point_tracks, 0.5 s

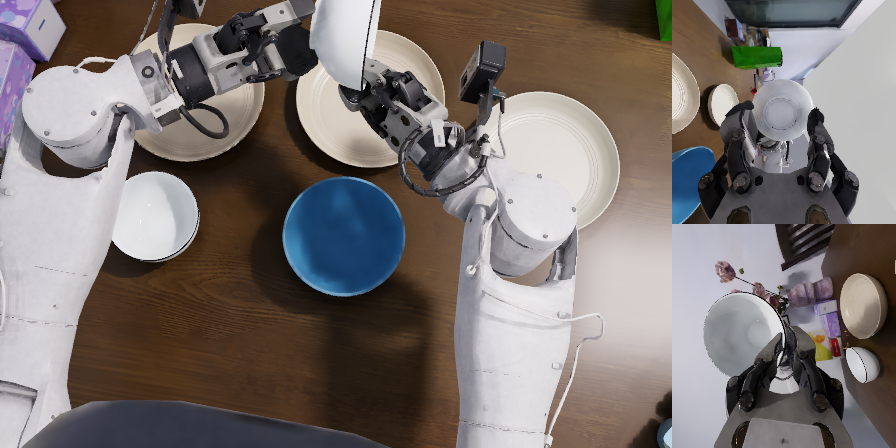R 22 -168 863, -66 -72 22, -19 44 88, 5. L -31 -202 817, 90 -42 11, 0 -25 -97, 67. Camera 1025, 0 -25 -97
0: (433.3, 144.7, 0.837)
1: (358.8, 59.2, 0.852)
2: (353.8, 73.6, 0.875)
10: (196.5, 71.7, 0.803)
11: (303.9, 2.1, 0.775)
12: (306.9, 44.0, 0.859)

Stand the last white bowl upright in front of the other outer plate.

0: (432.8, 144.8, 0.837)
1: (357.8, 60.6, 0.854)
2: (353.8, 72.0, 0.872)
10: (175.1, 73.7, 0.804)
11: (281.7, 4.1, 0.775)
12: (286.9, 46.4, 0.860)
